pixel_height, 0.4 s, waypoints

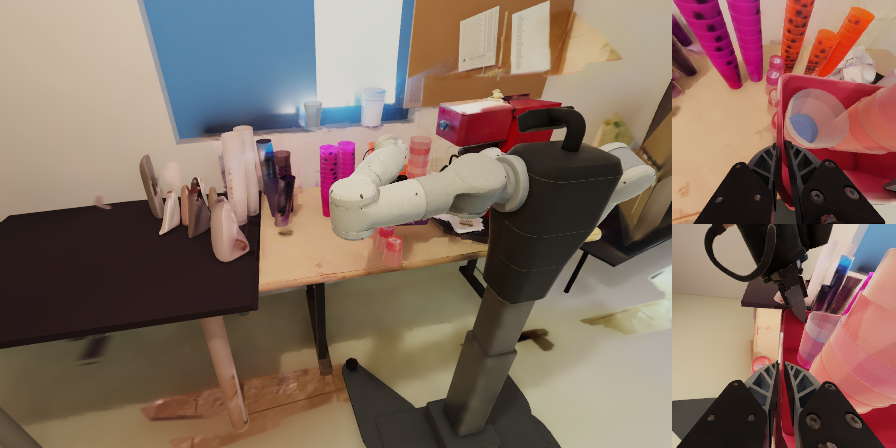R 295 557 1003, -85 52 2, -7 -14 99, 4. L 163 560 1034, 5 83 56, 99 -13 9, 4. Camera 788, 0 54 84, 100 0 0

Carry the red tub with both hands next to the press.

R440205214499502499496 L401200213499502501496
